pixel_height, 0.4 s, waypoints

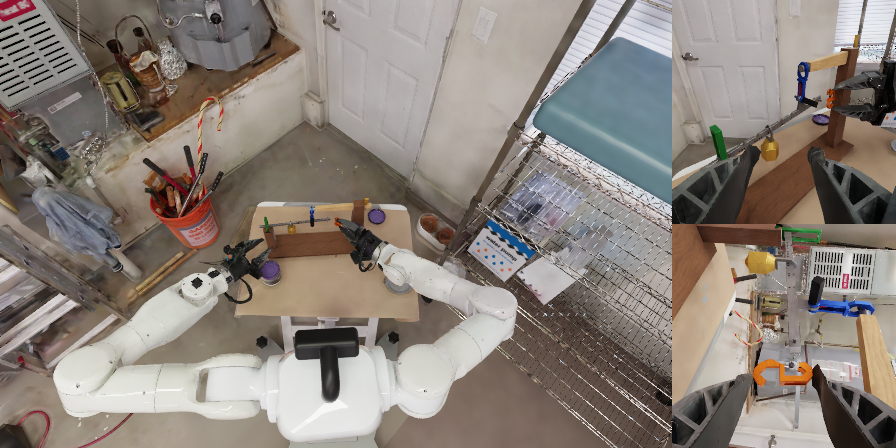R 37 1098 637, -75 10 65, -13 -99 1, 45. L -205 1042 519, 60 30 74, 77 0 -63, 43. Camera 1283, 2 86 50, 100 -2 0

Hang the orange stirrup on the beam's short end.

R339221188504499499455 L264247240500500500501
